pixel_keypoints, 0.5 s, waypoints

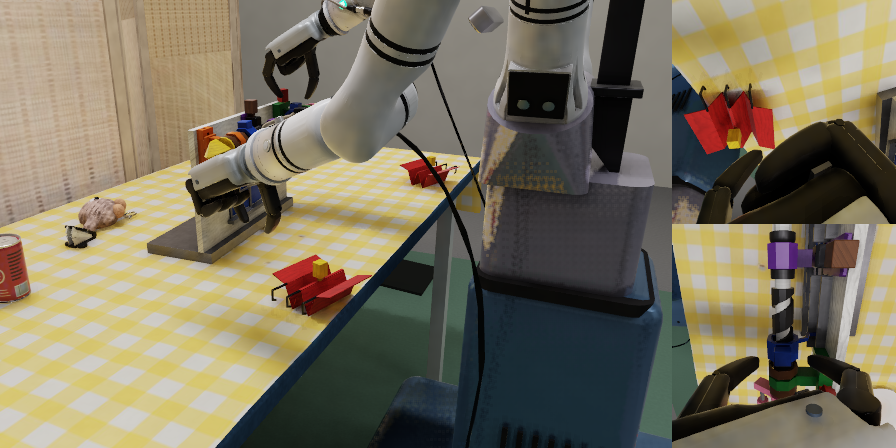R -76 -232 1043, 0 94 35, -93 -13 33, 43, tips -7 68 134, -6 132 141, -14 89 85, -32 88 81, -51 93 79. L -105 -1 769, 24 69 69, -75 -32 58, 35, tips 14 67 134, 15 124 141, 20 86 84, 37 87 77, 55 94 72. Camera 391, 0 -93 -35

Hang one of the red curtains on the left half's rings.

R456201500476308499440306501t500501500i500499500m500500500l500500500 L440440508462531502489545503l500500500
